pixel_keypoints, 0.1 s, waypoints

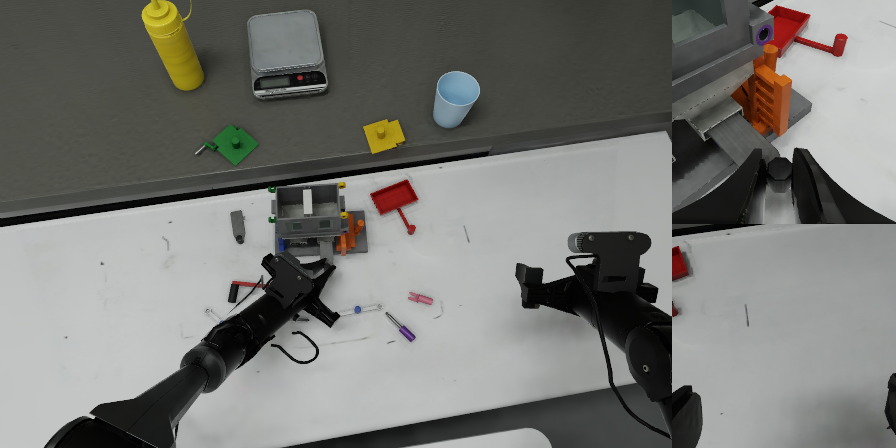R 315 68 615, 0 -25 97, 100 0 0, 98. L -20 80 767, 58 -40 71, 74 61 -26, 13. Camera 794, 0 -38 -92

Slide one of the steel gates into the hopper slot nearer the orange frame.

R774630501679574500765572501 L442613505492566507484555502
